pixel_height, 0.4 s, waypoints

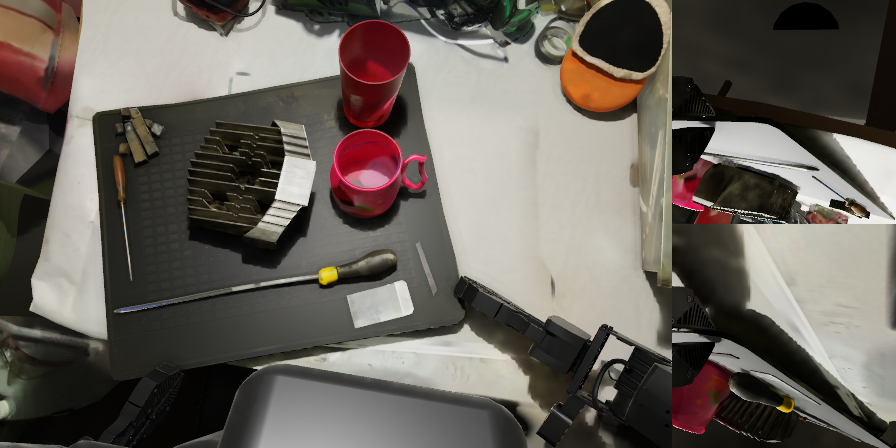R 196 826 71, -74 40 54, -51 -85 -8, 10. L -230 824 -54, 45 44 78, -9 -84 53, 10. Camera 856, 1 98 20, 100 -1 0

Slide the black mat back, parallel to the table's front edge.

R469293033501501500490 L173373035500501500490
